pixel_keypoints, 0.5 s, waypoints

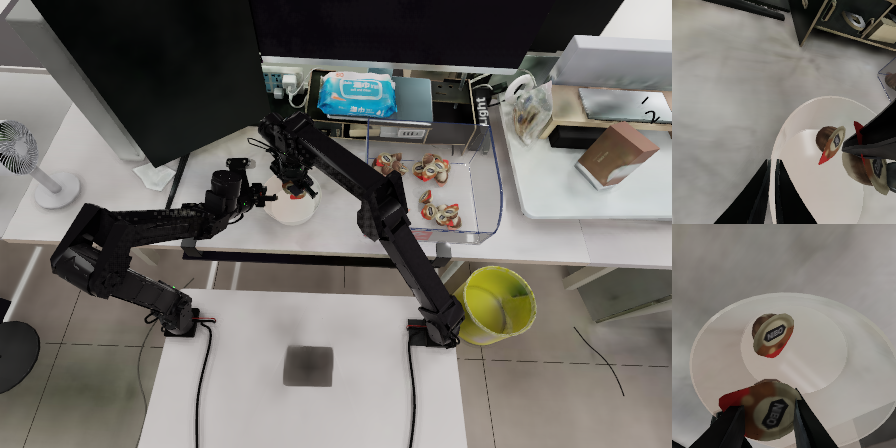R -121 -95 965, -14 40 91, 67 72 -21, 31. L -197 -92 980, 36 -36 86, 93 5 -37, 5. Camera 890, 2 -46 -89

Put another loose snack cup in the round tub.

R449424552442444548456468548 L401470500430449501425449498
